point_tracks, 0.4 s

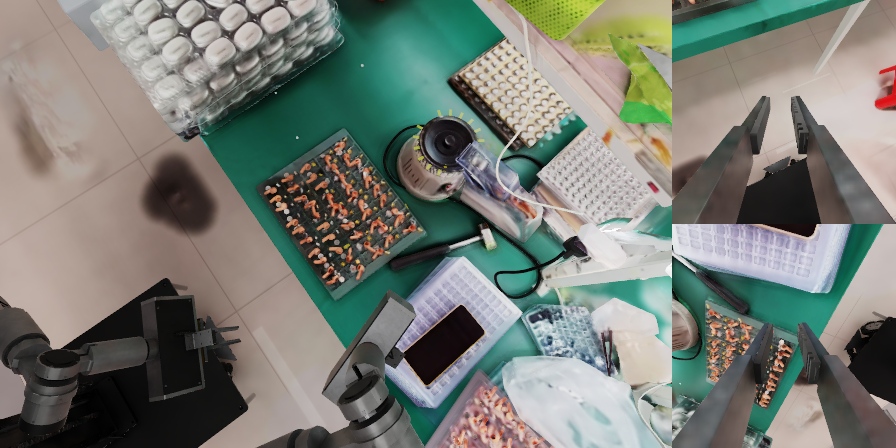R 64 178 702, 12 2 99, -57 82 5, 21. L -204 220 794, 55 10 83, 21 94 -26, 19. Base. Camera 903, 0 -22 -98
0: (369.9, 344.4, 0.583)
1: (379.3, 315.9, 0.701)
2: (365.8, 335.0, 0.703)
10: (180.1, 344.0, 0.694)
11: (234.4, 345.3, 0.789)
12: (231.6, 325.5, 0.799)
base: (0.000, 0.000, 0.000)

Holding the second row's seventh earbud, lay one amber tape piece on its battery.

10: (180.1, 344.1, 0.694)
11: (234.4, 345.2, 0.789)
12: (231.6, 325.8, 0.799)
base: (0.016, -0.012, 0.027)
